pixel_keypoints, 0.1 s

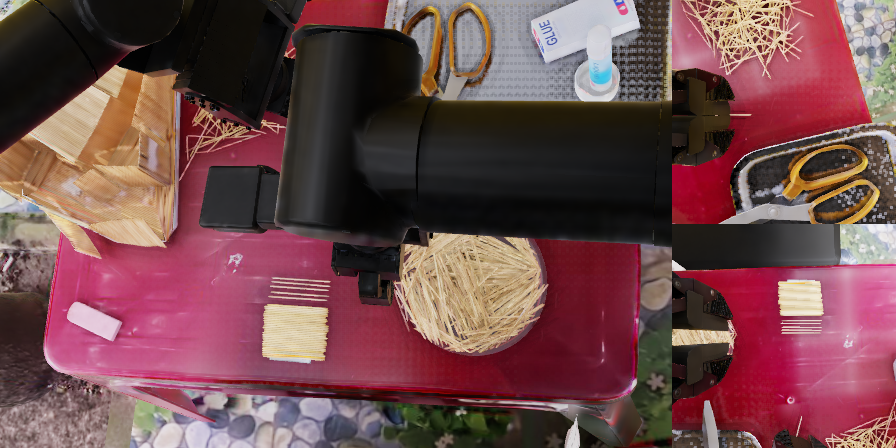R 44 39 841, 10 26 96, 12 -96 25, 14. L -15 -103 950, 32 17 93, 89 29 -35, 1. Camera 875, -26 -27 -93

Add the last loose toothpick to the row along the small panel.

R566514484568591486573532487 L440318497489371498476363497
